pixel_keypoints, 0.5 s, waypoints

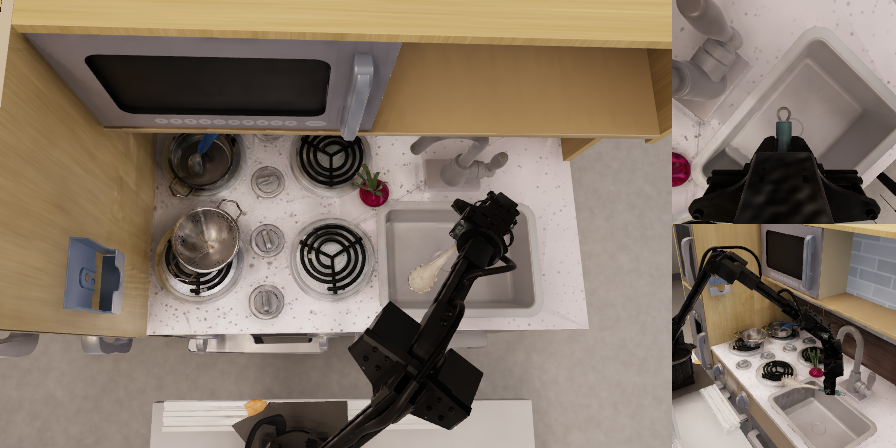R 205 10 817, 7 12 99, 67 73 -13, 13. Camera 917, 7 -22 -97

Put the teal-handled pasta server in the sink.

R631511603612514588622526591
